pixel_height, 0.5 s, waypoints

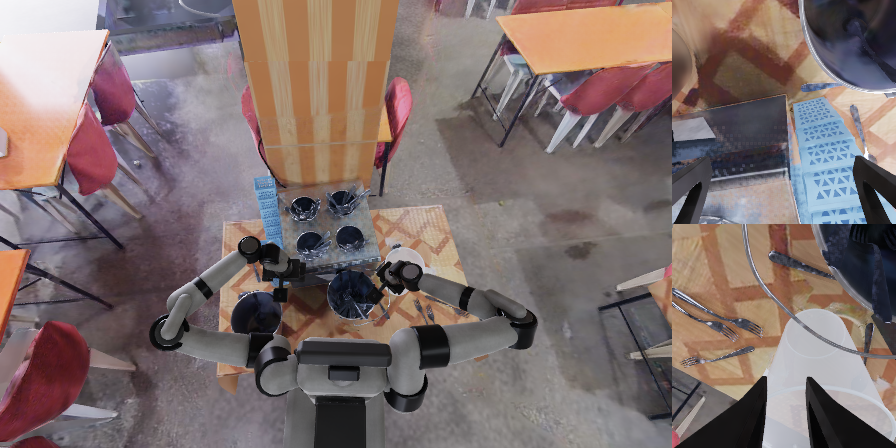R 223 1178 427, 17 98 2, -68 10 72, 24. L -149 1130 434, -1 100 1, -100 -1 2, 89. Camera 1398, 1 87 50, 100 -2 0

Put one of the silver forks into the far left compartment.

R414312105516437485501 L286278268500500500501
